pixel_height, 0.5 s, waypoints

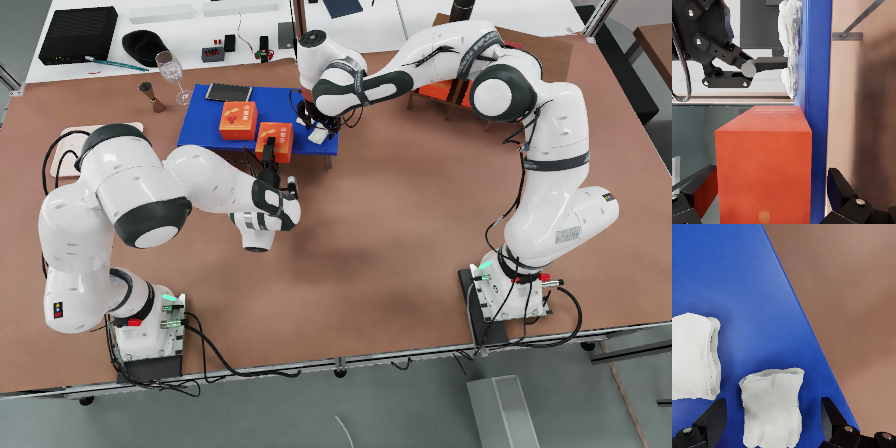R -72 989 805, 0 100 -1, 87 -1 -49, 80. L -216 981 745, 8 0 100, -1 100 0, 88. Camera 1136, -2 90 43, 100 2 0

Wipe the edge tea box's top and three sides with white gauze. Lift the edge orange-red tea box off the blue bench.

R320132148500500500501 L274147157500500500501
